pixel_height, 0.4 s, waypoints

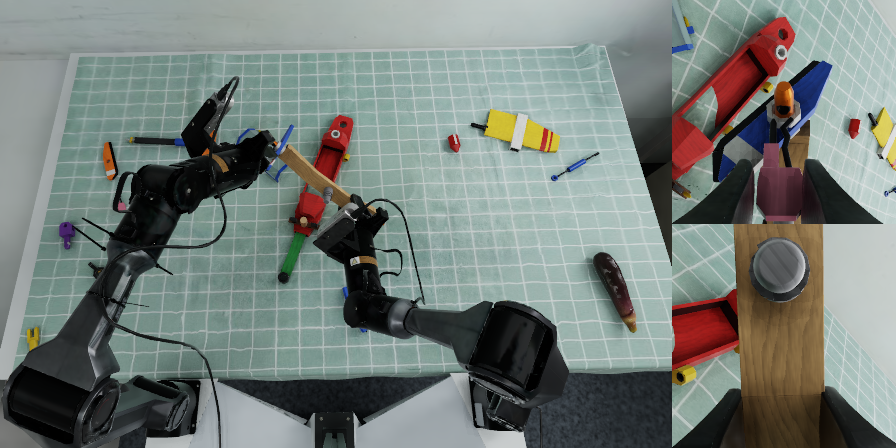R 29 784 338, -11 29 95, 65 -71 29, 30. L -115 662 370, 42 70 58, 66 -67 33, 19. Camera 928, 0 93 36, 100 0 0

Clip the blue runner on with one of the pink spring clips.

R350205144500500500487 L266156271501500499487
